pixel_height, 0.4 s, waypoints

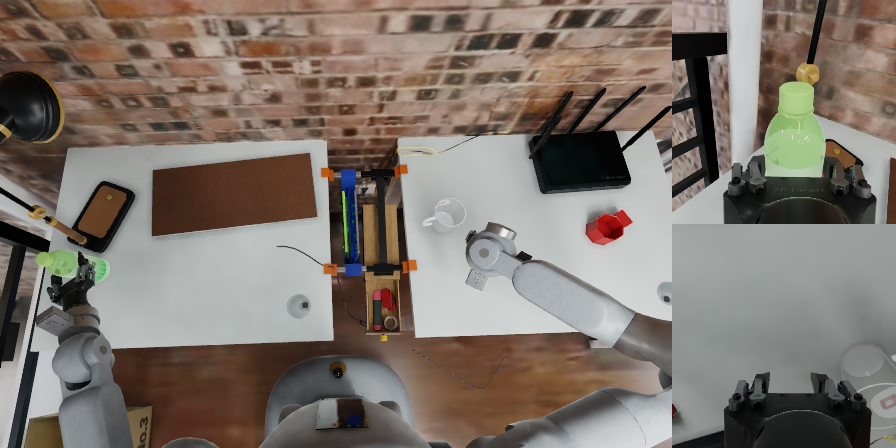R 396 1058 296, 28 89 34, -89 11 45, 50. L -660 992 225, -50 39 77, 81 -9 58, 62. Camera 1148, 0 95 31, 100 0 0

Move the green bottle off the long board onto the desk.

R484241089500500500501 L036304150492481505460
